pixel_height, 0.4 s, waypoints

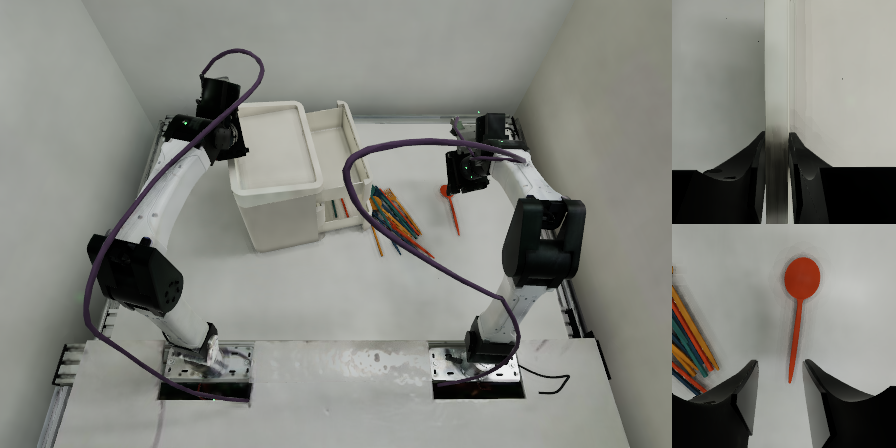R 317 837 588, -12 88 45, 98 4 20, 34. L -239 687 591, -18 70 69, 97 0 24, 15. Camera 950, 0 87 50, 100 0 0

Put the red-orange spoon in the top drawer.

R459198078493513495501 L231151255498499500485
